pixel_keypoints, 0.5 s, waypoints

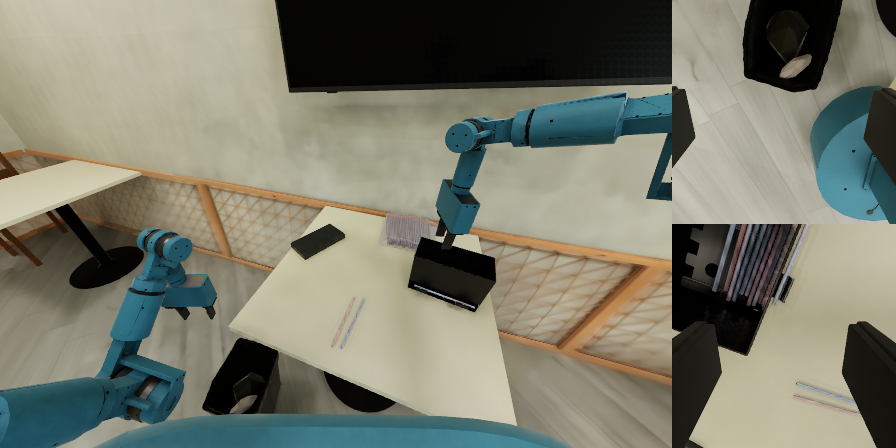R 312 43 662, 1 82 58, -8 57 -81, 50. L -421 276 701, 0 81 59, 100 -1 1, 72. Base. Camera 684, 0 -82 -58

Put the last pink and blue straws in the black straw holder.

R616459467598503478608529465 L349597500379634500349634500 B500500500
